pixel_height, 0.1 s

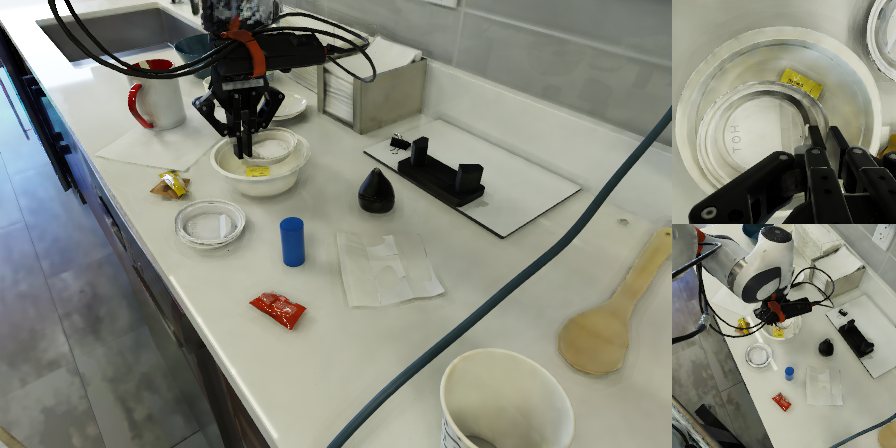R -142 337 598, -8 100 -5, -83 -9 -55, 11. Camera 406, 0 63 78, 100 1 0

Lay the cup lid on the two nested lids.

R242144080499500500500
